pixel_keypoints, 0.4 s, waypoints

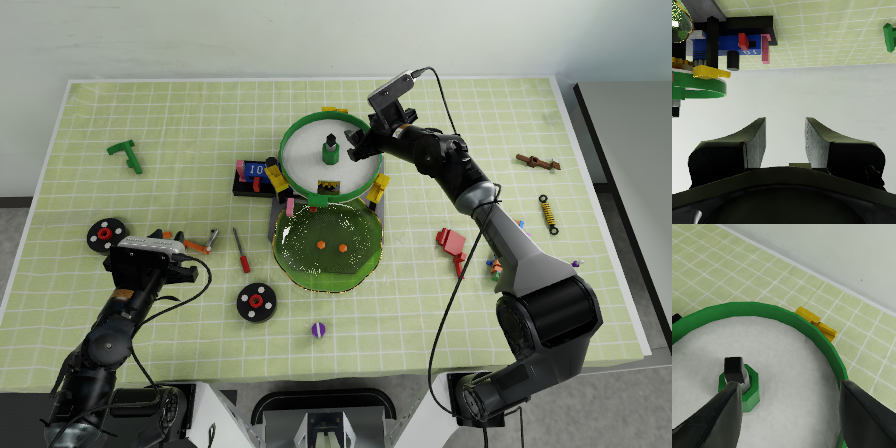R 49 -185 765, -47 -35 81, 79 -58 20, 51. L -289 25 690, 10 -65 75, -99 -13 2, 30. Camera 868, 3 -41 -91

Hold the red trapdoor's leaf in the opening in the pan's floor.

R637407510599377527630362500 L302602500320519500351524500
